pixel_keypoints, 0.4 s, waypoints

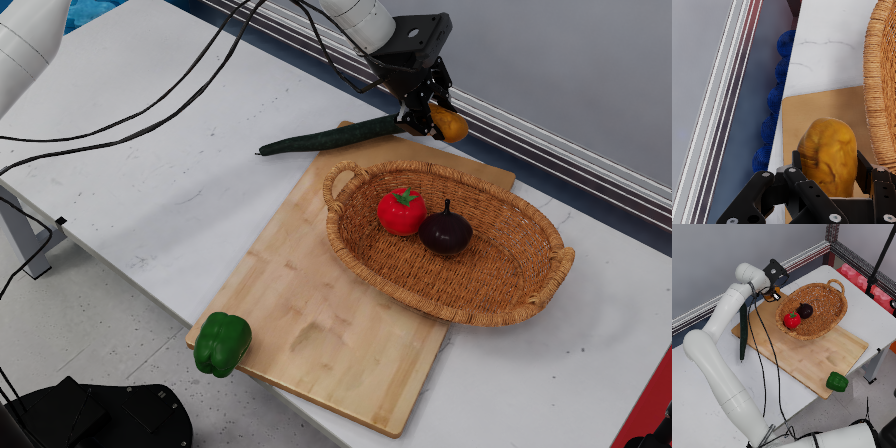R 184 -171 1231, 58 55 60, -45 83 -32, 50. Camera 971, 0 -66 -75

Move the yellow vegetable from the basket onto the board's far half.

R543290574583349560576368572
